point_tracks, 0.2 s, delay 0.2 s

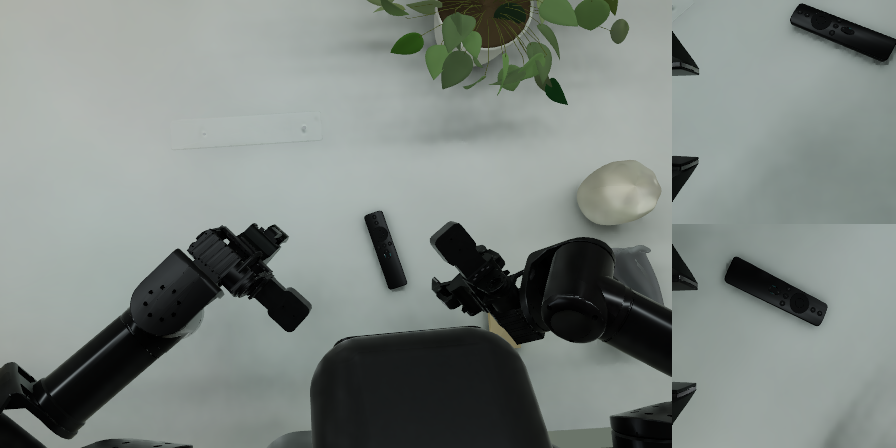R 201 76 1069, -19 -17 97, 76 -65 3, 69. L -116 45 1067, 17 -4 98, -67 73 15, 61. Camera 1186, 0 -16 -99
0: (485.5, 288.7, 0.953)
1: (435.7, 286.6, 1.068)
2: (475.4, 252.1, 1.071)
10: (244.8, 257.6, 0.949)
11: (251.3, 268.1, 1.073)
12: (282.7, 233.3, 1.061)

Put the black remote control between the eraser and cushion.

0: (448.0, 283.0, 0.968)
1: (402.1, 278.0, 1.082)
2: (446.6, 251.4, 1.087)
10: (244.7, 258.5, 0.949)
11: (251.1, 269.3, 1.073)
12: (282.8, 234.0, 1.061)
